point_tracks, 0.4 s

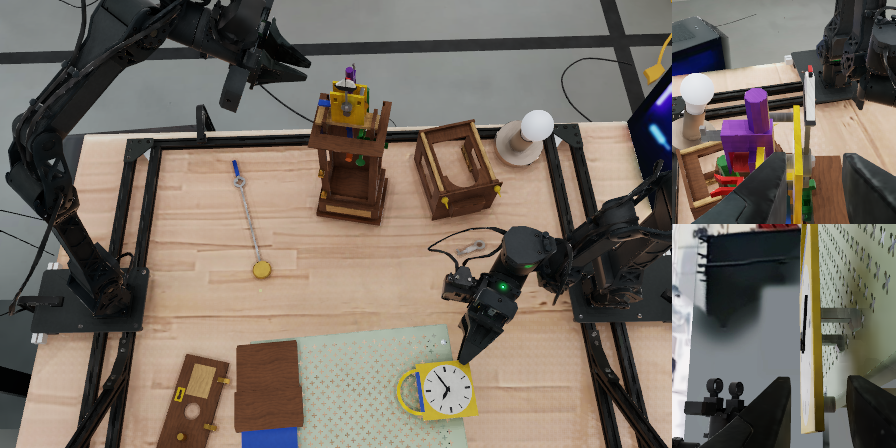R 198 207 817, -54 78 -32, 5 41 91, 19. L -50 -218 746, 92 31 24, -20 90 -40, 19. Camera 1009, -4 -41 -91
0: (498.8, 294.3, 0.856)
1: (466.9, 356.0, 0.800)
2: (462.5, 360.5, 0.835)
10: (217.1, 35.3, 0.717)
11: (297.0, 79.9, 0.738)
12: (303.3, 58.4, 0.754)

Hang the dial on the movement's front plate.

0: (496.0, 298.4, 0.854)
1: (464.2, 360.7, 0.798)
2: (460.0, 365.0, 0.832)
10: (217.0, 35.4, 0.717)
11: (296.9, 79.9, 0.738)
12: (303.2, 58.5, 0.753)
